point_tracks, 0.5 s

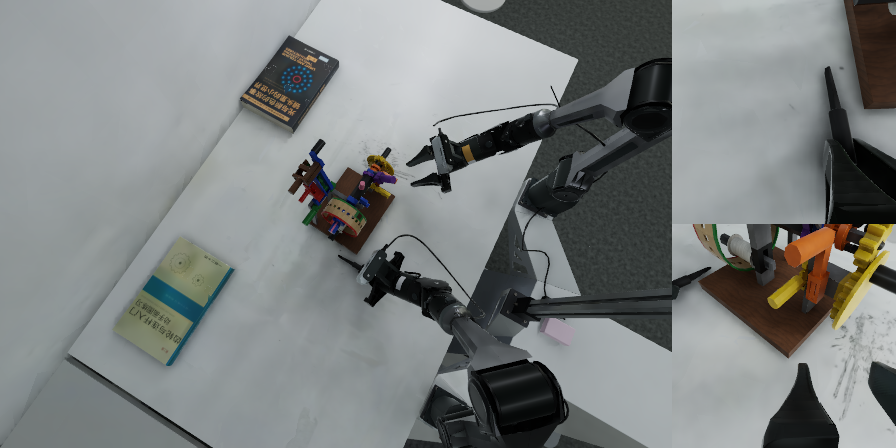R 197 -128 871, -79 26 56, -14 -96 25, 49. L 73 118 857, -57 -12 81, 57 -78 28, 12. Camera 876, 0 -26 -97
0: (459.9, 156.1, 0.804)
1: (416.0, 186.2, 0.862)
2: (410.6, 161.3, 0.880)
10: (399.7, 284.0, 0.760)
11: (368.8, 266.0, 0.862)
12: (361.8, 276.5, 0.853)

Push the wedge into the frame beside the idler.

0: (459.9, 156.1, 0.804)
1: (416.0, 186.4, 0.862)
2: (410.6, 161.1, 0.880)
10: (407.4, 287.8, 0.741)
11: (371.4, 269.4, 0.836)
12: (367.6, 276.7, 0.832)
